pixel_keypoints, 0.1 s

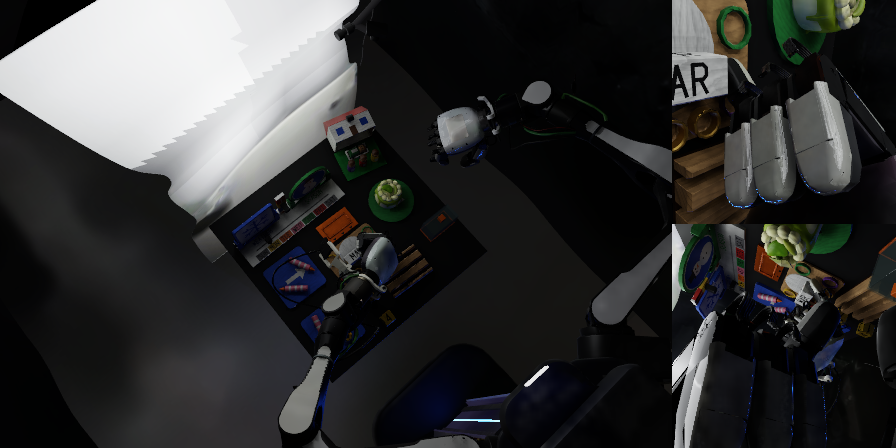R 270 -140 1322, -3 81 58, 100 5 -2, 24, tips 40 96 67, 43 46 72, 23 74 5, 38 72 -9, 49 71 -26. L 53 71 1403, -13 13 98, 76 -63 18, 68, tips 31 -119 77, 32 -26 80, 17 -76 7, 31 -76 -4, 42 -79 -24. Camera 1392, 0 -28 -96

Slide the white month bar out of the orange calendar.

R626336500606408500628409500t500499500i500500500 L530536491535523493505561491t500500500
